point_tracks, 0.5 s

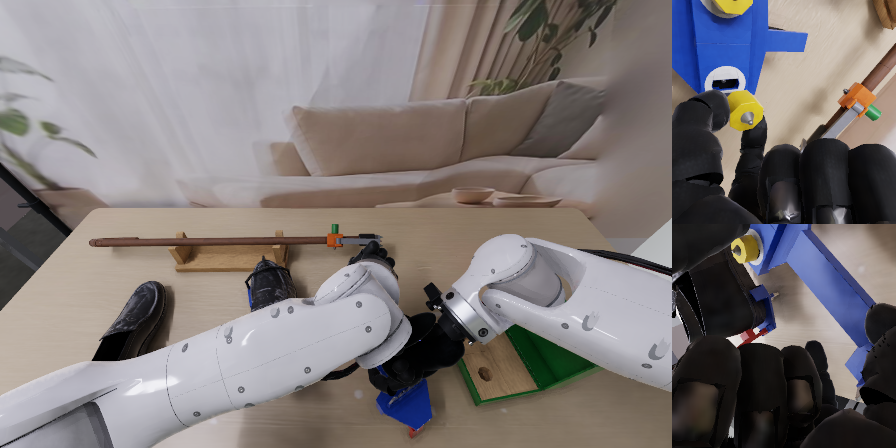R 87 231 485, -10 57 82, 89 -31 32, 39, tips -20 -126 203, 1 -176 207, -4 -124 119, -5 -129 104, 21 -117 96. L 66 146 565, 2 76 65, 17 -65 74, 19, tips -13 143 202, 7 163 189, -4 128 108, 4 136 94, 15 128 80. Camera 622, -1 -70 -72
0: (407.8, 342.0, 0.387)
1: (371.7, 365.3, 0.475)
2: (400.1, 349.6, 0.494)
3: (-0.020, -0.126, 0.203)
4: (0.001, -0.176, 0.207)
5: (-0.004, -0.124, 0.119)
6: (-0.005, -0.129, 0.104)
7: (0.021, -0.117, 0.096)
10: (372.8, 255.7, 0.486)
11: (369.6, 288.6, 0.579)
12: (367.9, 304.7, 0.550)
13: (-0.013, 0.143, 0.202)
14: (0.007, 0.163, 0.189)
15: (-0.004, 0.128, 0.108)
16: (0.004, 0.136, 0.094)
17: (0.015, 0.128, 0.080)

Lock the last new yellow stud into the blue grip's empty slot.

0: (402.2, 344.7, 0.405)
1: (368.4, 367.1, 0.494)
2: (397.0, 351.1, 0.514)
3: (-0.019, -0.126, 0.203)
5: (-0.004, -0.123, 0.120)
10: (373.1, 256.4, 0.487)
11: (369.4, 293.0, 0.573)
12: (368.6, 301.3, 0.558)
14: (0.007, 0.164, 0.189)
